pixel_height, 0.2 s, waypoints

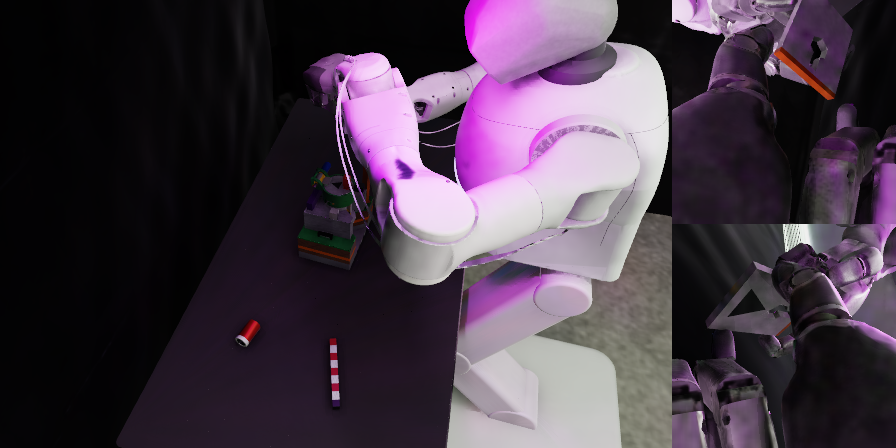R 1 675 995, -45 -10 -89, 86 23 -46, 46, tips -53 -66 202, -51 -124 201, -28 -77 98, -6 -78 91, 12 -85 82. L -1 619 960, -2 88 47, -84 -27 47, 67, tips -56 59 199, -55 138 199, -26 79 99, -6 81 93, 13 87 83. Camera 994, 0 72 69, 100 0 0

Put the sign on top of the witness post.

R337108319500500500493t500501500i500500500 L336096371500501500502t500500500i500500500
